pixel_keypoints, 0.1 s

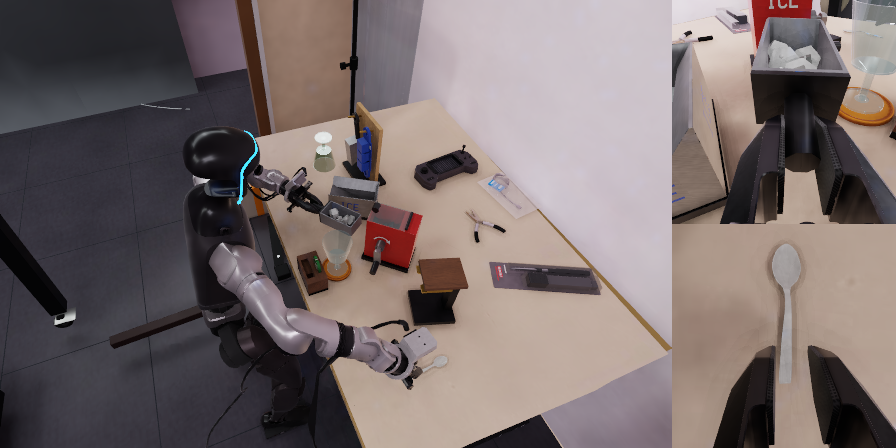R 182 328 926, 56 40 73, 45 59 -67, 21. L -48 -44 1184, 82 52 -24, -56 66 -50, 17. Camera 965, 0 -64 -77

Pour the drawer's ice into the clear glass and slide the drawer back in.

R555703500575706498583724503 L455416493482454490486448481
